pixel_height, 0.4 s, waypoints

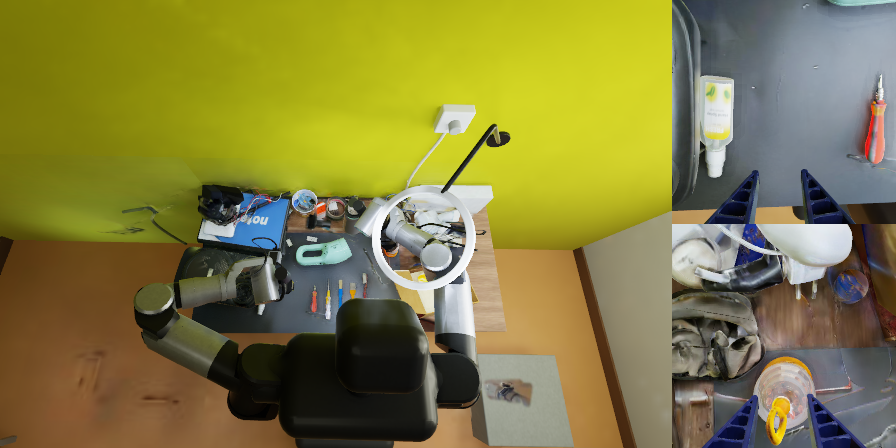R 245 1200 386, 47 88 0, -1 1 -100, 33. L -186 1157 202, 0 99 14, 100 0 -2, 29. Camera 1308, 1 93 36, 100 -1 0

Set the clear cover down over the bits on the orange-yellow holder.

R395244099500500500467 L279288151499499500501
